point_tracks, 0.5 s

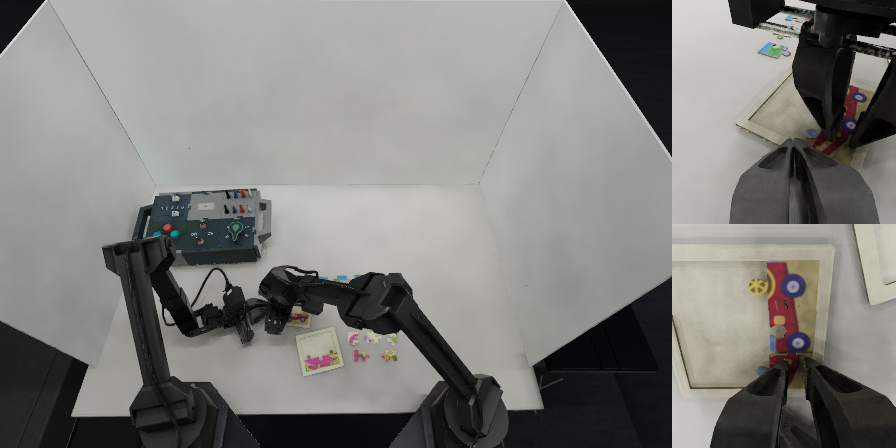R -147 251 1038, -2 57 82, -11 81 -57, 9. L -178 229 1056, 84 -10 53, 41 76 -50, 0. Camera 1018, 2 -56 -83
0: (277.2, 298.1, 0.940)
1: (283.1, 311.3, 1.046)
2: (281.1, 321.5, 1.030)
10: (228.8, 316.7, 0.992)
11: (272.9, 309.9, 1.051)
12: (270.6, 303.6, 1.061)

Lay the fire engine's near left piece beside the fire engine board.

0: (282.0, 288.1, 0.957)
1: (287.1, 302.1, 1.063)
2: (285.3, 311.3, 1.048)
10: (229.6, 319.4, 0.996)
11: (273.2, 313.5, 1.057)
12: (270.9, 307.2, 1.068)
